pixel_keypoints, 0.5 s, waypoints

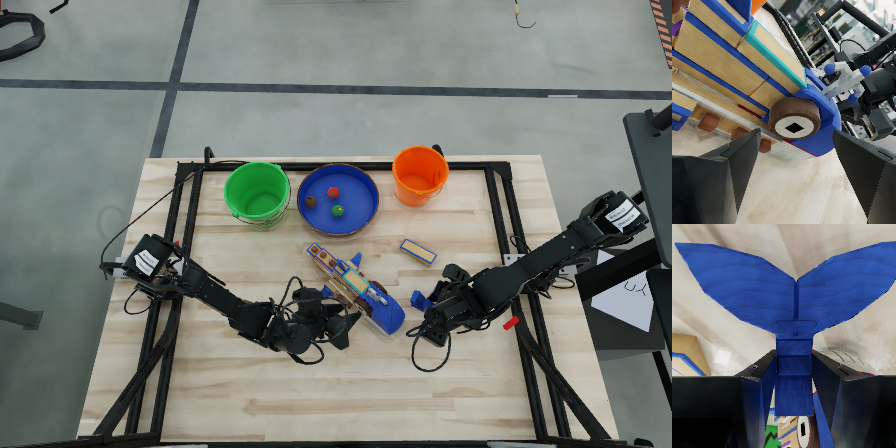R 223 198 966, -34 23 91, -45 81 -37, 26. L 31 206 929, 85 -21 48, 51 14 -85, 59. Camera 1021, -2 -43 -90

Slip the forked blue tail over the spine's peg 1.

R658613370622608384617627387 L468656500521638503505624497
